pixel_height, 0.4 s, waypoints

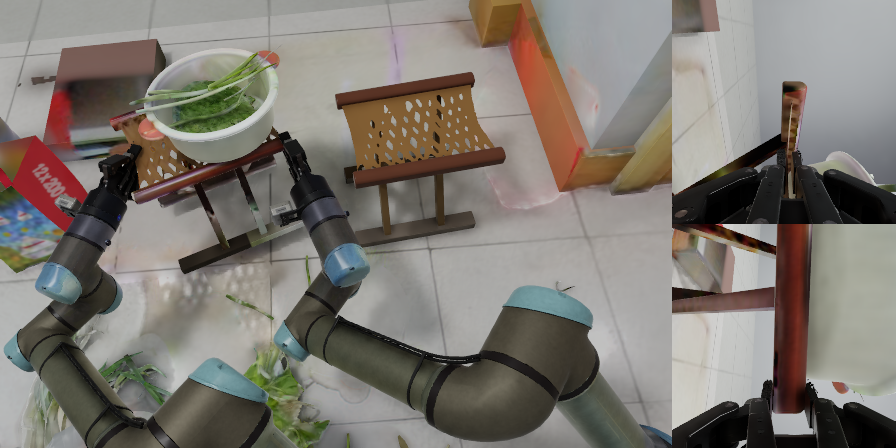R -136 843 632, -41 0 91, 0 -100 0, 30. L -445 849 623, 27 0 96, 0 -100 0, 8. Camera 1213, -4 88 47, 100 4 0

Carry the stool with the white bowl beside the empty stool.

R333178408503494502470 L167195402502495501492
